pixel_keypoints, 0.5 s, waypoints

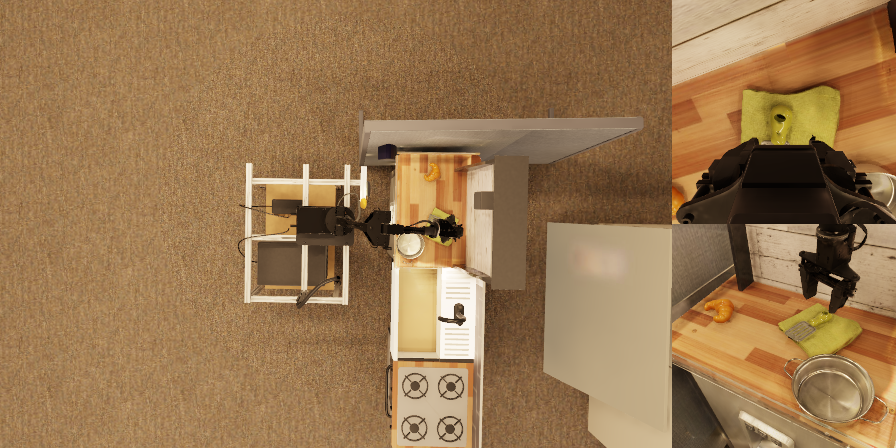R 370 14 1952, 5 -5 100, -34 94 7, 40. Camera 2026, -2 3 -100

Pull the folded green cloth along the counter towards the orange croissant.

R617507511614495511606515510
